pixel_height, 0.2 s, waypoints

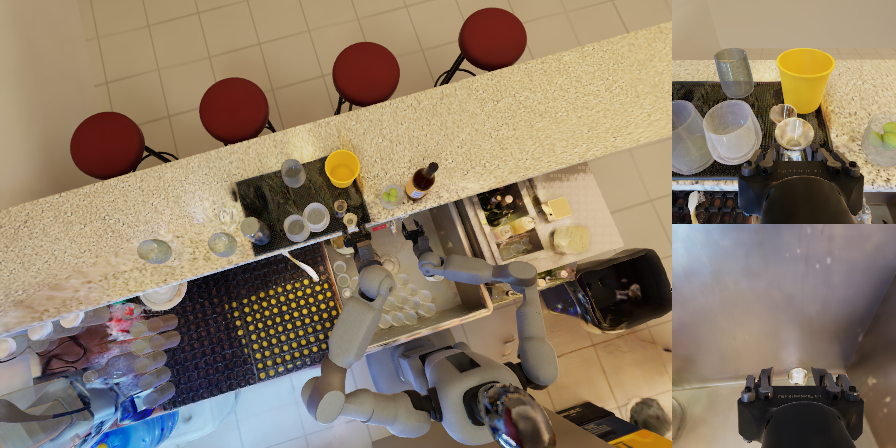R 357 1735 322, -14 64 75, 98 0 19, 54. L 48 1231 232, -22 64 73, 96 0 29, 36. Camera 1949, 0 98 18, 100 0 0

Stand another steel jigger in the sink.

R409222229501497501501 L351224718500500500464
